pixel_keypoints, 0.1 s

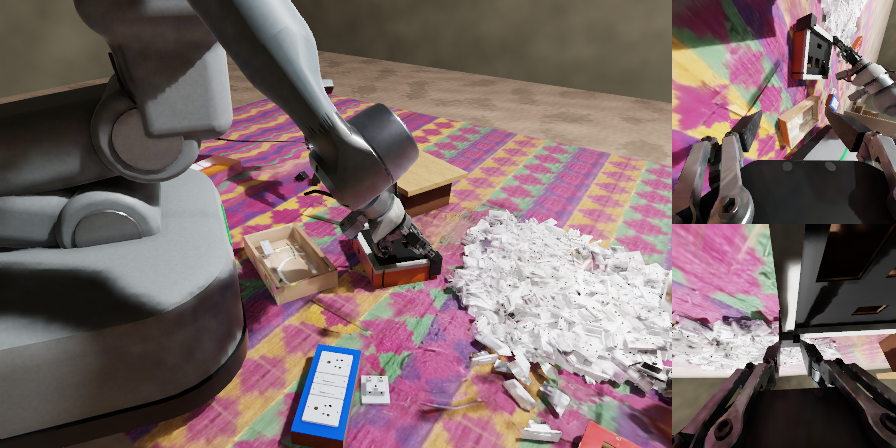R 228 71 1041, 68 52 52, -25 -50 83, 28. L -43 -182 1262, 24 95 -21, 22 -26 -94, 85. Camera 663, 0 -86 -51

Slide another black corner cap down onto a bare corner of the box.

R567507501599550512595543490 L475346500
